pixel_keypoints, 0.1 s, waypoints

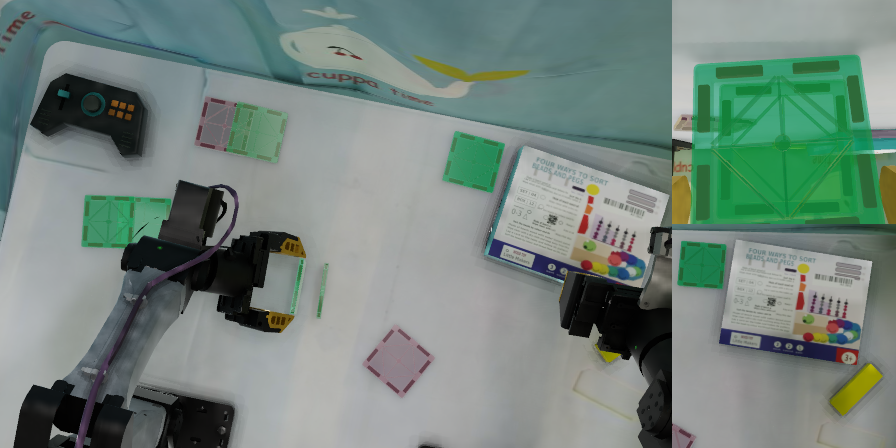R 304 69 783, 9 -38 92, 99 17 -2, 93. L -61 82 1022, 76 20 62, 18 -98 10, 74. Camera 1087, 1 -9 -100

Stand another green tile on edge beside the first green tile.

R830692500 L377569498461530501445652499
